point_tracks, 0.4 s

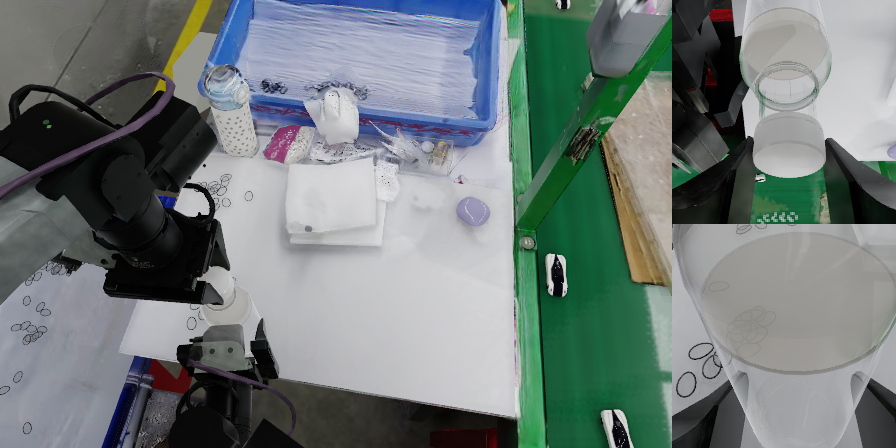R -139 147 695, -6 -82 57, 100 -6 2, 60. L -141 67 563, 3 46 89, 10 -88 46, 38. Camera 728, 0 -50 -87
0: (233.6, 415.0, 0.627)
1: (210.5, 328.9, 0.694)
2: (266.5, 325.2, 0.696)
10: (181.2, 236.3, 0.457)
11: (218.8, 259.3, 0.576)
12: (208.1, 306.4, 0.549)

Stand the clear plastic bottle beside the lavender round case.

0: (233.5, 415.0, 0.627)
1: (224.9, 327.9, 0.695)
2: (252.0, 326.2, 0.695)
10: (180.1, 236.0, 0.459)
11: (213.7, 274.8, 0.569)
12: (209.9, 291.0, 0.560)
